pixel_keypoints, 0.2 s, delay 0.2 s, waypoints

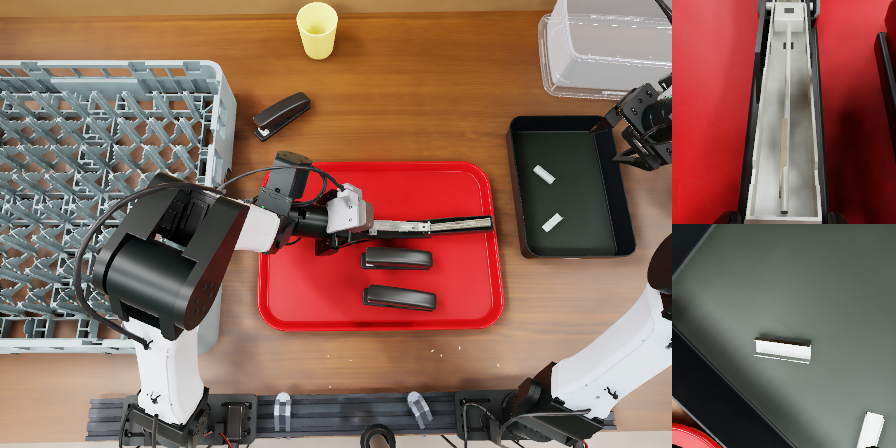R 427 -127 718, -19 13 97, 67 74 4, 56. L 57 10 805, 89 14 44, 1 95 -32, 29. Camera 785, 0 -31 -95

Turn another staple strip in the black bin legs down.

R802348556725370549761421540 L469495502531516510531501498
